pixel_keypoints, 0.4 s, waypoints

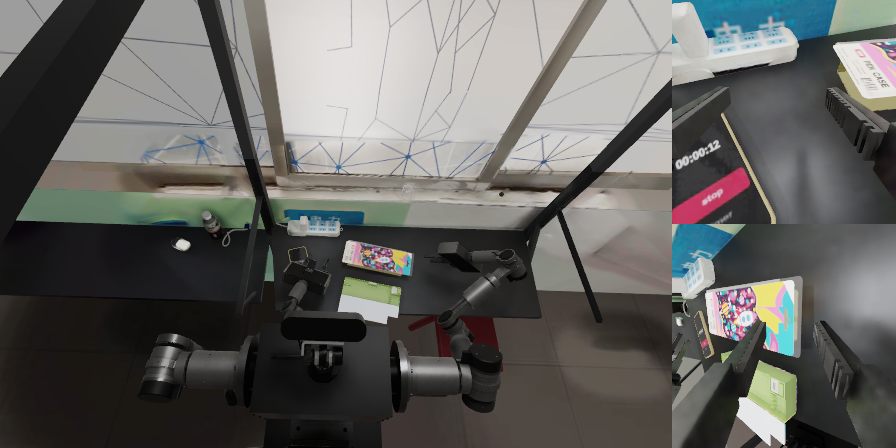R 367 134 1374, -59 10 80, 73 49 48, 33. L -69 139 1402, 28 -43 86, 94 30 -15, 65. Camera 1361, 3 -52 -85

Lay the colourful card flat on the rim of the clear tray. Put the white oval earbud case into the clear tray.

R621550497589546495600557499 L473577499495557498472546499
